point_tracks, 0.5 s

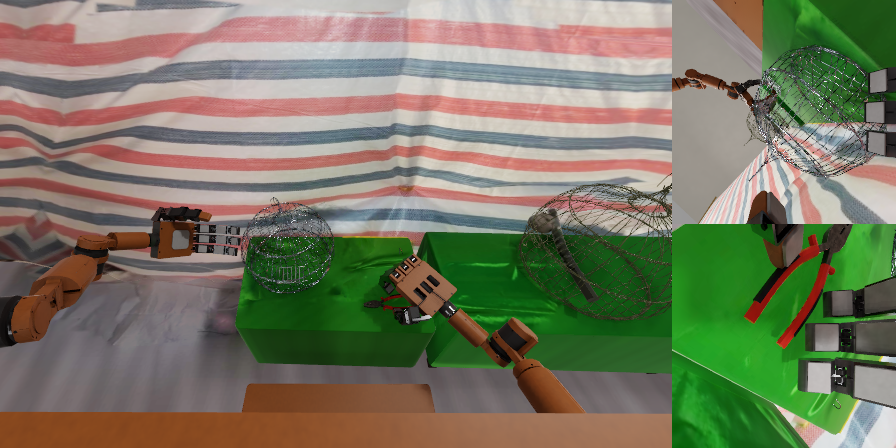R 201 257 889, 0 68 73, -19 72 -67, 29, tips -135 -50 133, -153 -109 126, -109 -119 120, -77 -136 108. L -406 14 898, 90 -5 -43, 33 73 60, 115, tips -132 41 141, -207 171 112, -182 201 111, -153 225 99. Base. Camera 833, -1 -69 -73
0: (403.9, 283.2, 0.802)
1: (397.3, 295.5, 0.906)
2: (396.7, 309.1, 0.873)
3: (-0.135, -0.050, 0.133)
4: (-0.153, -0.109, 0.126)
5: (-0.109, -0.119, 0.120)
6: (-0.077, -0.136, 0.108)
10: (189.7, 229.7, 0.950)
11: (225.4, 242.1, 0.939)
12: (201.0, 212.8, 0.858)
13: (-0.132, 0.041, 0.141)
14: (-0.207, 0.171, 0.112)
15: (-0.182, 0.201, 0.111)
16: (-0.153, 0.225, 0.099)
base: (0.000, 0.000, 0.000)

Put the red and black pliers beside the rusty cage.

0: (417.6, 270.9, 0.771)
1: (409.2, 285.2, 0.875)
2: (409.0, 298.4, 0.843)
3: (-0.135, -0.050, 0.134)
10: (189.6, 229.7, 0.950)
11: (225.3, 242.1, 0.938)
12: (201.0, 212.8, 0.858)
13: (-0.132, 0.041, 0.142)
14: (-0.207, 0.170, 0.113)
16: (-0.153, 0.226, 0.099)
